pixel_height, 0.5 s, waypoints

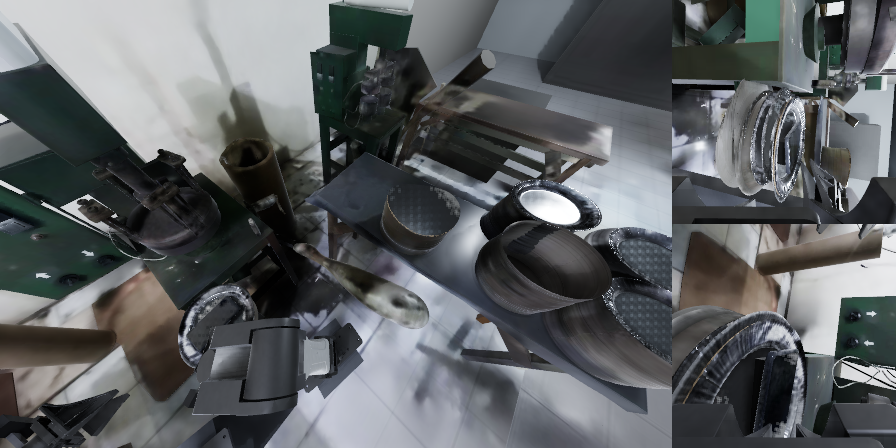R -364 657 57, -86 47 19, -44 -88 18, 22. L -553 641 -92, 37 31 87, 18 -95 26, 51. Camera 674, 0 82 57, 100 0 0

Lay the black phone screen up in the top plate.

R229330047500502494510 L117398034500500500499
